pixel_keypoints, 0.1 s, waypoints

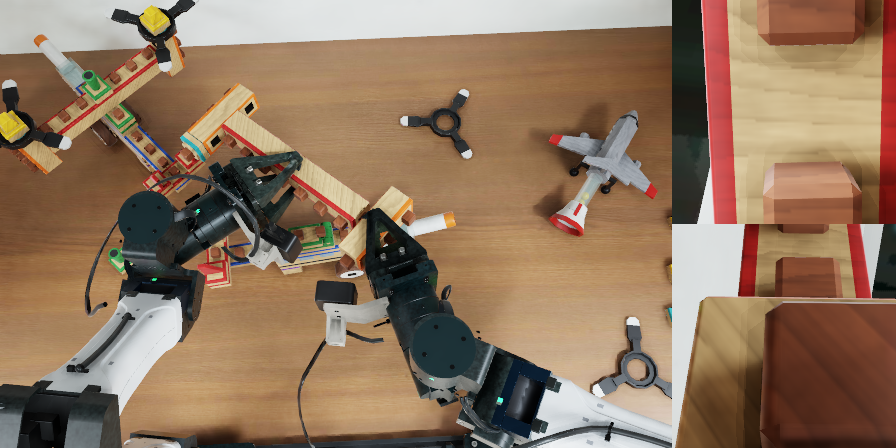R 51 4 643, -31 -84 44, -13 -42 -90, 31. L -52 -67 692, 83 -54 14, 13 43 90, 32. Camera 893, -1 -36 -93

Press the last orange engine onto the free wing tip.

R572644508534510488532499533 L382505498471441472468429513
